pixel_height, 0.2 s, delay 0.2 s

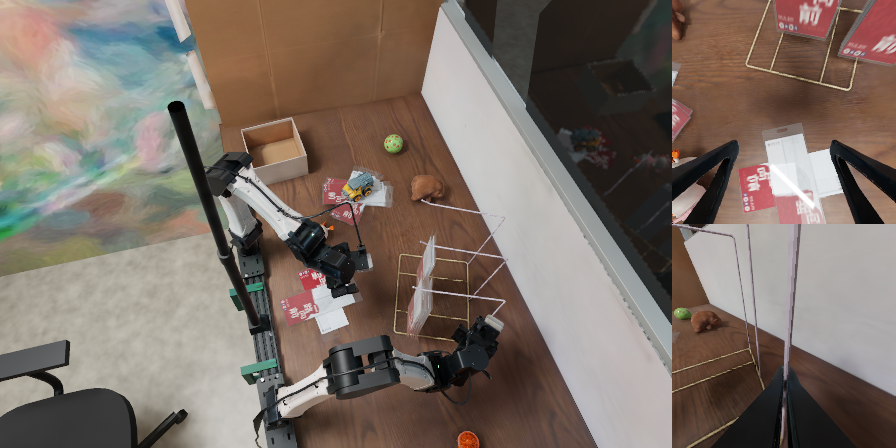R 384 1092 388, 60 16 78, 79 1 -61, 3. L 43 1115 523, 54 83 14, 15 7 -99, 91. Camera 1240, 0 85 52, 100 0 0

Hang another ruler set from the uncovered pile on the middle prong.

R488320149500500500497 L337285095486484535501
